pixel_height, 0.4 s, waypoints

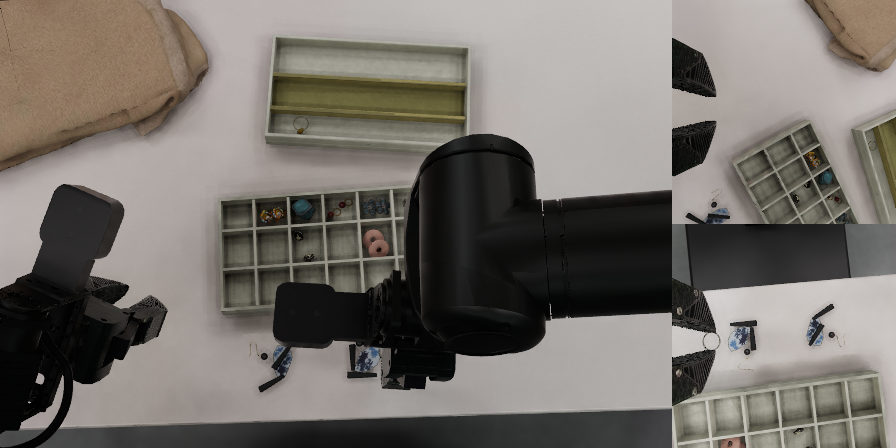R 56 888 109, -10 99 1, 6 0 100, 18. L -198 851 155, 15 92 36, 92 0 -39, 24. Camera 943, 0 97 26, 100 0 0

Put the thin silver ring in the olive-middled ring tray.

R391351055500500500493 L125316085499499500501
